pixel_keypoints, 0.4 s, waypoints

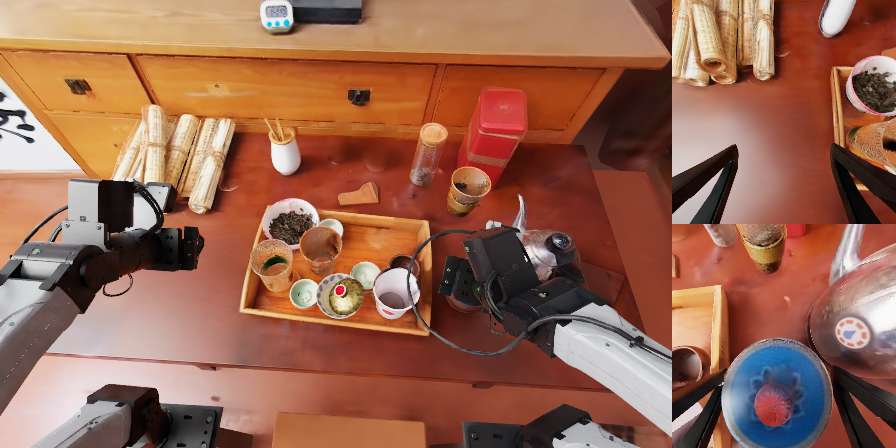R 257 94 669, 14 -7 99, 97 19 -12, 96. L -281 29 637, 6 -8 99, 100 6 -6, 88. Camera 709, -1 -53 -85

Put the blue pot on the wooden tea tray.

R658605511605571510673591509 L297541500370528500308522500
